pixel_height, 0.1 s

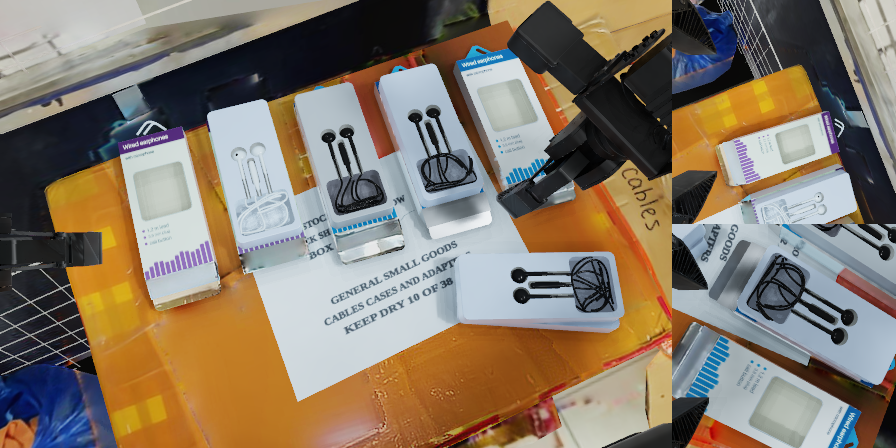R 222 641 305, -18 97 17, 69 1 72, 92. L -259 510 171, -1 94 34, 100 1 2, 99. Camera 698, 0 94 35, 100 0 0

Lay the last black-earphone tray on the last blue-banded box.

R535192062499482499503 L035248187500500500501
